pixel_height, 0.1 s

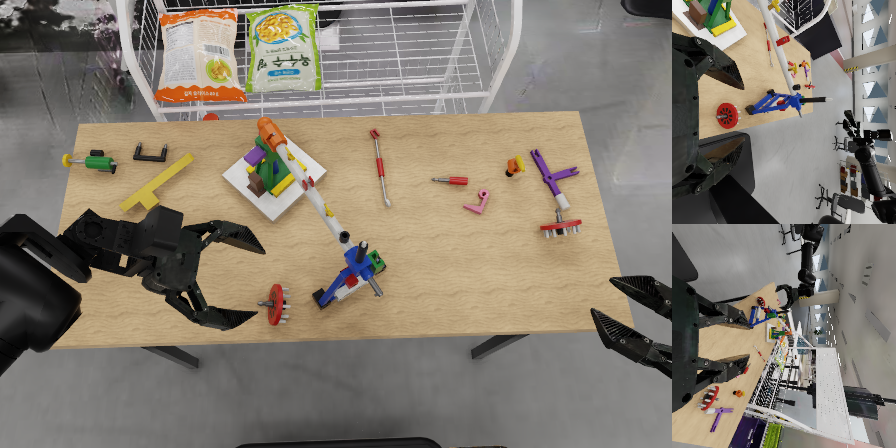R 337 614 157, -75 22 62, 63 0 77, 46. L -101 715 202, 81 58 -5, -7 1 -100, 86. Camera 846, 0 92 38, 100 0 0

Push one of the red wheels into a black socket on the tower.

R605297231500500500501 L250289116500497500499
